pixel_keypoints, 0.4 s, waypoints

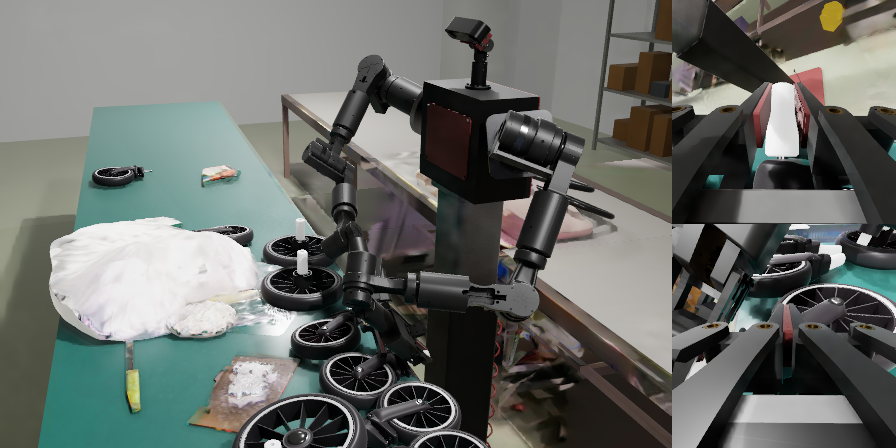R 104 283 1632, 15 73 -67, -98 6 -16, 0. L 204 304 1694, 46 44 78, 29 75 -59, 21. Camera 897, 0 -94 -34

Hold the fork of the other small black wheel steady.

R535623501549687502541688502 L565671499588705500583686498
